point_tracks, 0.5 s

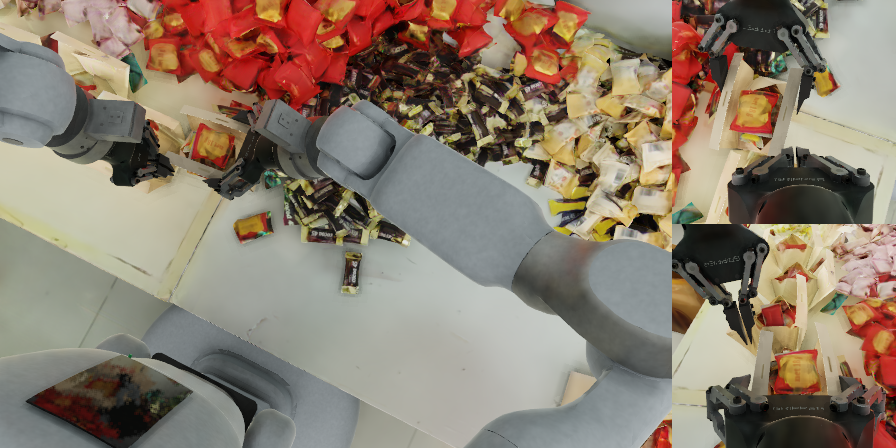R -180 -109 916, -70 -8 71, 33 -92 23, 98. L -241 -76 893, 25 18 95, -12 98 -15, 4. Camera 960, 0 -15 -99
0: (265.7, 150.6, 0.831)
1: (201.0, 186.7, 0.903)
2: (230.8, 116.6, 0.930)
10: (122.6, 147.6, 0.779)
11: (169.4, 180.3, 0.891)
12: (172.1, 164.1, 0.894)

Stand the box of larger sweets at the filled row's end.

0: (266.1, 153.3, 0.841)
1: (204.7, 184.4, 0.916)
2: (230.8, 119.7, 0.936)
10: (105.8, 147.2, 0.760)
11: (155.8, 180.2, 0.872)
12: (158.5, 164.4, 0.876)
